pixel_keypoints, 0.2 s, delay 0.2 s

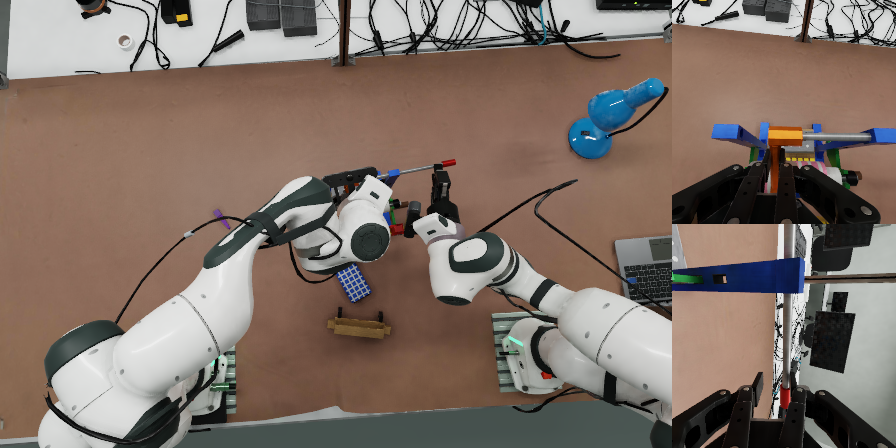R 266 -135 955, 4 -86 51, -8 -52 -85, 36. L 32 -77 951, -8 -33 94, 98 -19 2, 14. Camera 1203, 0 -14 -99

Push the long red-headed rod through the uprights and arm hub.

R612447444605427477605401500 L518476500515455500509457500
